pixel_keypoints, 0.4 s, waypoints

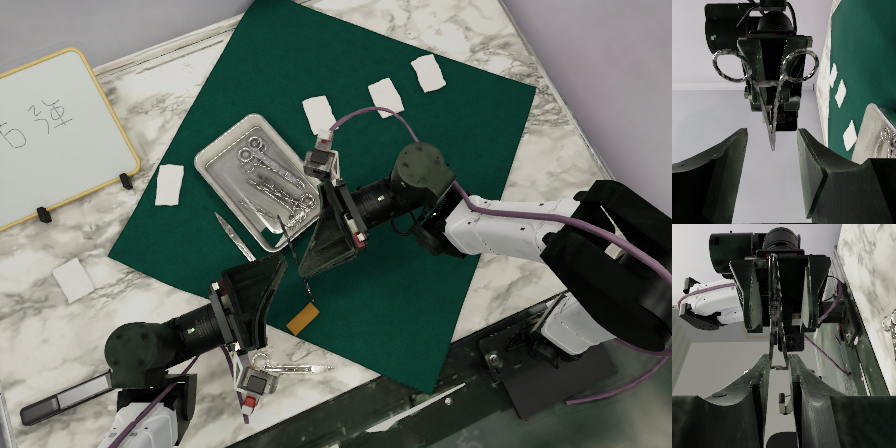R -39 54 593, -91 41 -9, 1 23 97, 17. L -78 59 593, 92 -39 9, 0 23 97, 44. Camera 774, 0 -22 -97

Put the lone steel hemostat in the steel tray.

R551505502471559518472562490 L372607505456555503452544512
